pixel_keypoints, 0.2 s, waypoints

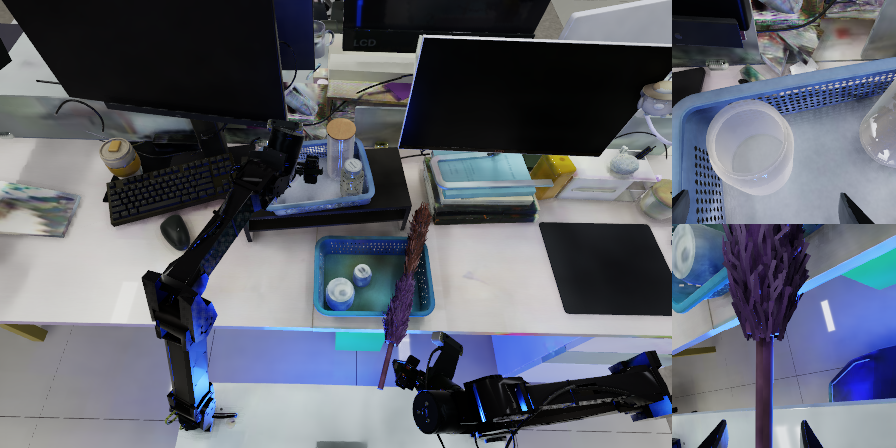R 135 293 808, -45 -10 89, 72 55 43, 38. L -113 -140 922, 1 -30 96, 100 9 2, 77. Camera 953, 2 -52 -85

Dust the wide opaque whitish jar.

R607757500 L440438481477432478434414488
